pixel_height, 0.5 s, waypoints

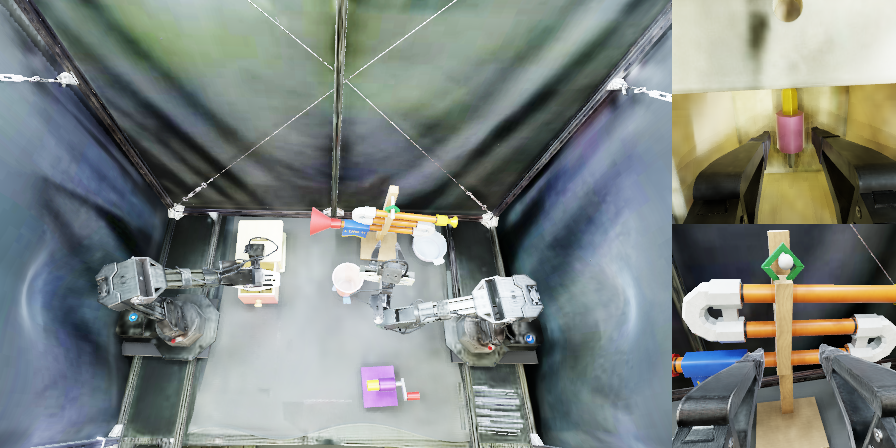R 174 956 420, 14 0 99, 99 1 -14, 40. L -225 1192 376, -1 97 26, 100 1 2, 33. Camera 1225, 2 89 45, 100 -3 0

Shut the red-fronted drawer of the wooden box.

R388245269500500500501 L258279085500500500501
